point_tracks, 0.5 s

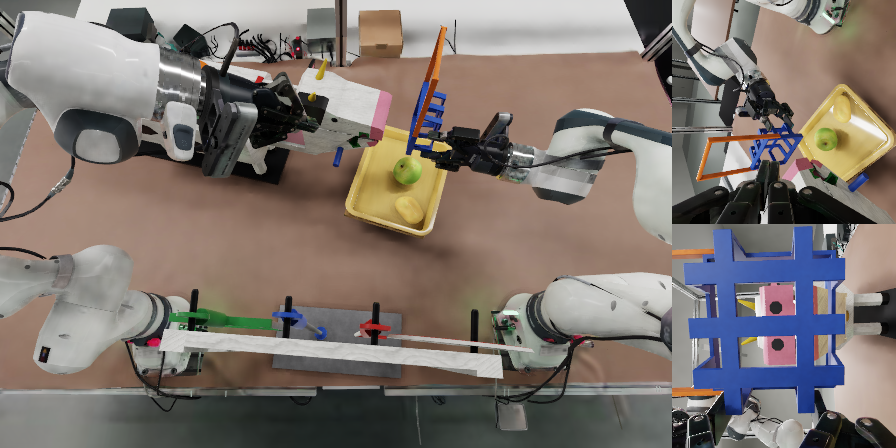R 213 -185 787, -97 -23 9, 1 36 93, 64. L -45 -163 549, 78 3 62, -53 57 63, 0. Camera 1040, -2 -35 -94
0: (478.3, 155.9, 0.776)
1: (431.4, 134.4, 0.748)
2: (422.5, 155.3, 0.827)
10: (237.9, 105.9, 0.474)
11: (305.6, 128.9, 0.555)
12: (311.4, 119.6, 0.542)

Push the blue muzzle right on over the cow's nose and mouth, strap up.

0: (463.0, 161.6, 0.793)
1: (414.6, 146.2, 0.784)
2: (411.0, 156.2, 0.826)
10: (237.9, 105.9, 0.474)
11: (305.7, 128.8, 0.555)
12: (311.5, 119.6, 0.542)
